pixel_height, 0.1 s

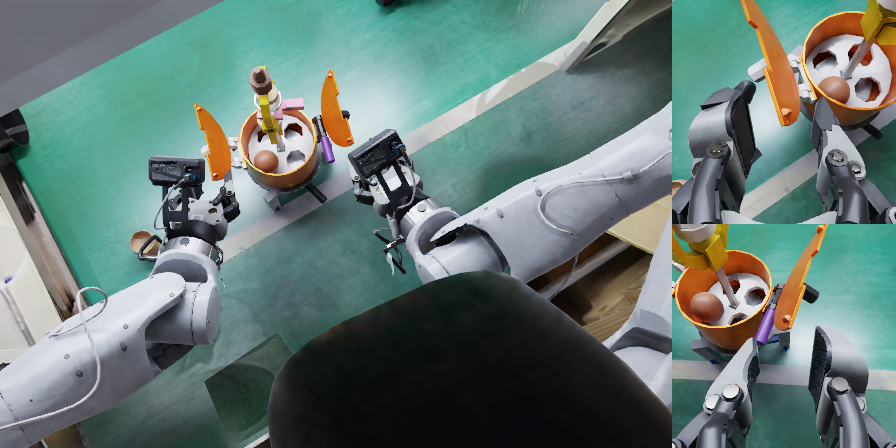R 40 768 262, -51 40 76, 83 0 56, 36. L -191 782 230, 3 50 87, 100 -1 -3, 37. Camera 1037, 0 98 19, 100 0 0

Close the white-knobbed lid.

R362154269500500500499 L226171250500500501495
